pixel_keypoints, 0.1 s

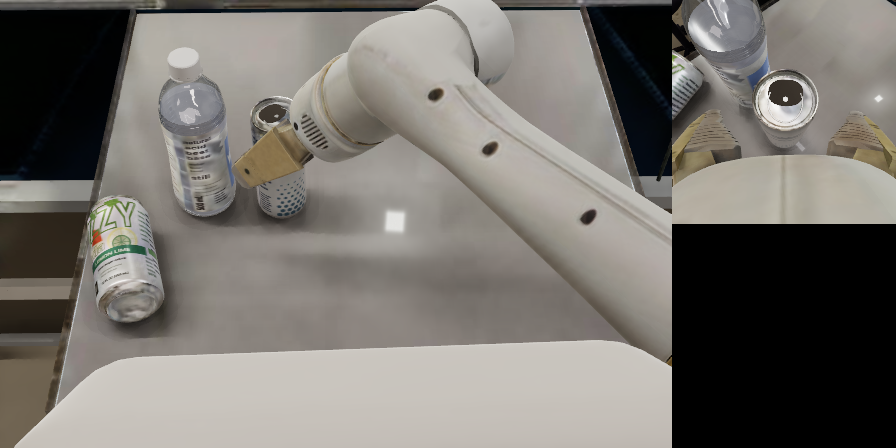R -51 -81 917, -49 13 86, 67 -57 47, 111. Camera 756, 0 -64 -77

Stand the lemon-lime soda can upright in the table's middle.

R515303435403410440504303446
